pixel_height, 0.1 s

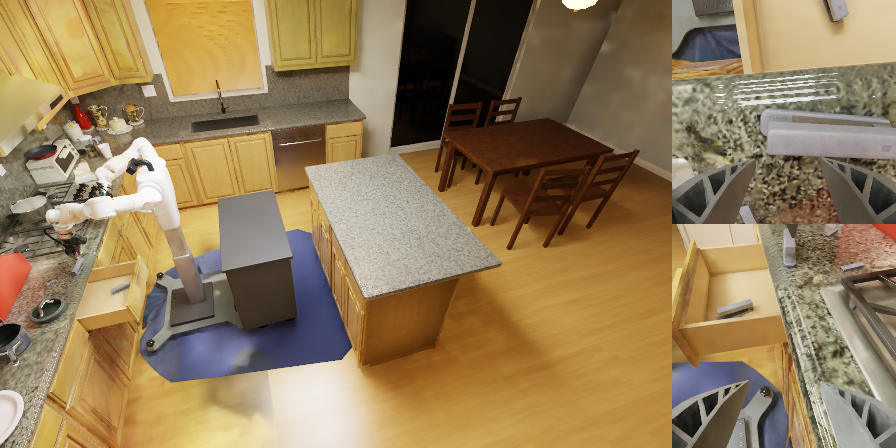R -1535 1349 1710, 8 61 -79, -99 1 -10, 50. L -1517 1372 1369, -15 99 -5, 23 -1 -97, 42. Camera 1444, 0 64 77, 100 0 0

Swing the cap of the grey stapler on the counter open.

R103220085495502500501 L077255073495528501501
